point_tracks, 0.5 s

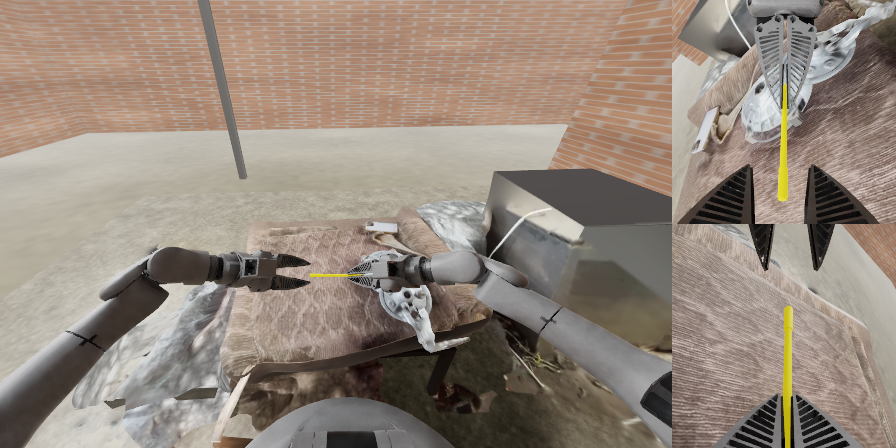R 48 158 753, -70 20 68, -1 -96 27, 6. L -90 141 704, 71 18 68, 1 96 -27, 43. Base. Camera 754, -1 -84 -54
0: (384.4, 273.2, 0.671)
1: (351.7, 279.8, 0.750)
2: (351.5, 271.2, 0.756)
10: (267.0, 271.2, 0.622)
11: (304.4, 284.6, 0.695)
12: (304.9, 262.2, 0.712)
base: (0.000, 0.000, 0.000)

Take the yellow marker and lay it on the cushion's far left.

0: (384.3, 272.4, 0.671)
1: (351.6, 278.0, 0.750)
2: (351.4, 271.3, 0.755)
10: (267.1, 271.1, 0.622)
11: (304.5, 284.5, 0.695)
12: (305.1, 262.1, 0.712)
